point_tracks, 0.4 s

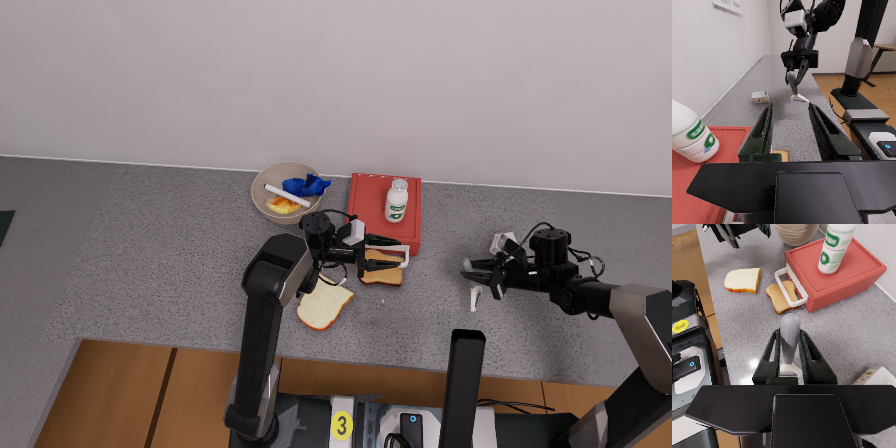R 296 101 923, -76 -4 65, 49 -70 53, 22. L 126 65 917, 100 6 -5, -8 85 -52, 50. Camera 1002, -1 -53 -85
0: (527.3, 276.5, 0.846)
1: (466.8, 277.1, 0.912)
2: (472.8, 262.7, 0.934)
10: (338.9, 250.0, 0.923)
11: (393.2, 267.8, 0.899)
12: (393.4, 239.8, 0.935)

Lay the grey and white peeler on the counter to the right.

0: (533.4, 276.0, 0.849)
1: (486.9, 285.1, 0.949)
2: (491.1, 276.5, 0.960)
10: (338.6, 250.0, 0.923)
11: (393.0, 267.9, 0.898)
12: (393.2, 239.8, 0.935)
